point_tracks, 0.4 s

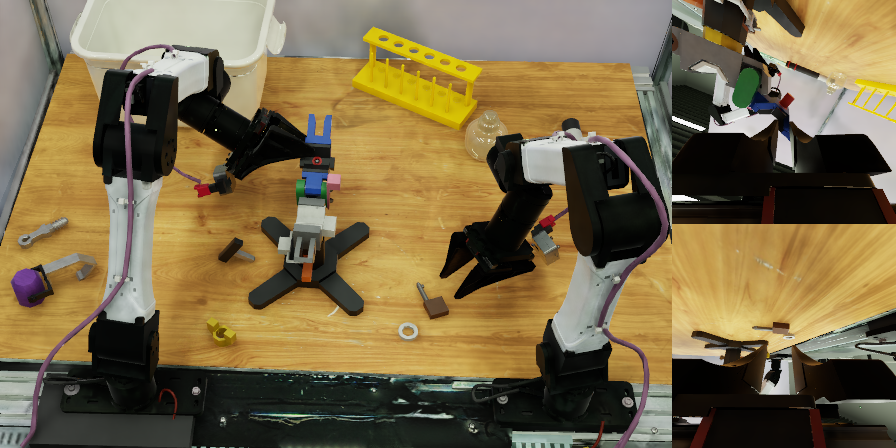R 187 87 1421, -34 72 61, 43 69 -58, 36. L -54 -117 1461, 84 51 18, 8 -46 88, 16. Camera 1199, 0 -64 -77
0: (493.3, 224.7, 1.348)
1: (449.4, 268.1, 1.437)
2: (467.9, 294.8, 1.405)
10: (235.7, 108.2, 1.439)
11: (303.1, 144.5, 1.477)
12: (300.4, 153.6, 1.445)

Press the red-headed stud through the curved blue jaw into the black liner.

0: (493.4, 225.3, 1.348)
1: (449.6, 269.0, 1.437)
2: (468.3, 295.9, 1.404)
10: (234.7, 107.5, 1.439)
11: (301.4, 145.8, 1.471)
12: (300.0, 150.7, 1.453)
